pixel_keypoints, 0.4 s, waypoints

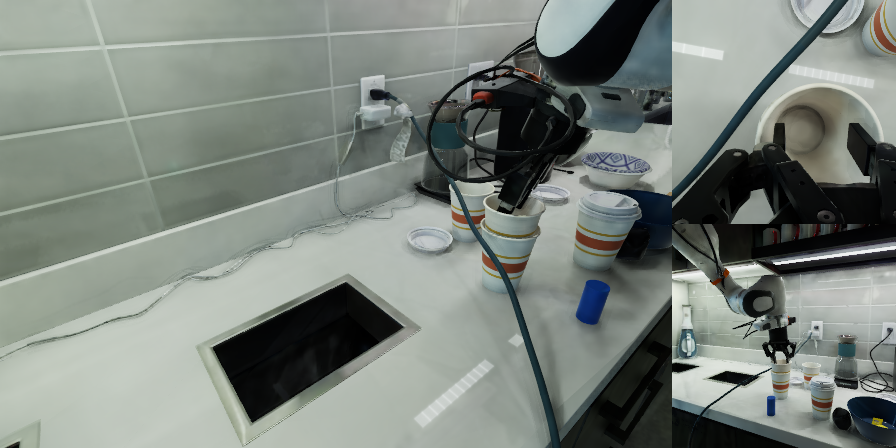R 277 -26 560, -12 75 65, 69 -40 60, 47. Camera 397, -6 -89 -46

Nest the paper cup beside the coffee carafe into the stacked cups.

R705312514662432511677415506
